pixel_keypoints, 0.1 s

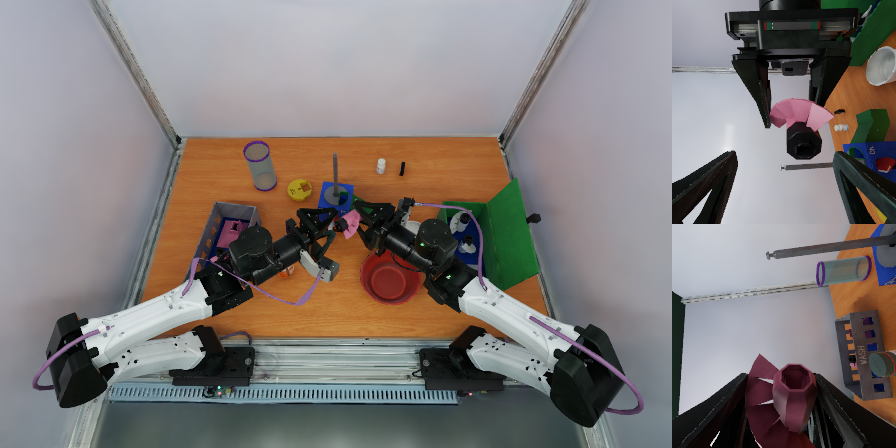R 47 -23 787, -77 -53 35, -5 60 80, 46. L -11 2 757, 79 -47 40, -6 58 81, 75. Camera 966, -1 -51 -86

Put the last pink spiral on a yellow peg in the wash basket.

R562528477516468478514493474 L446545500494522503496480496
